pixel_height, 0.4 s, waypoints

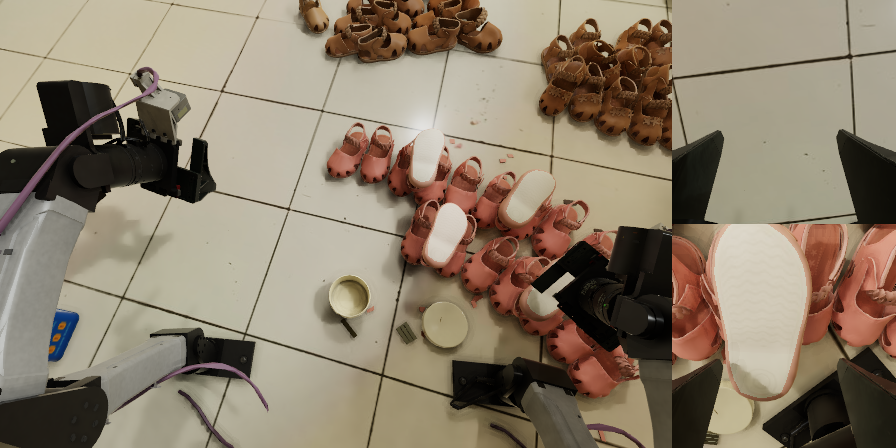R 369 587 63, 32 90 29, 67 0 -75, 86. L -288 504 279, 24 79 57, 93 -2 -37, 86. Camera 722, -4 94 34, 100 4 0

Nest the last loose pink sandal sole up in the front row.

R578247261528467484501 L191176218500500500501
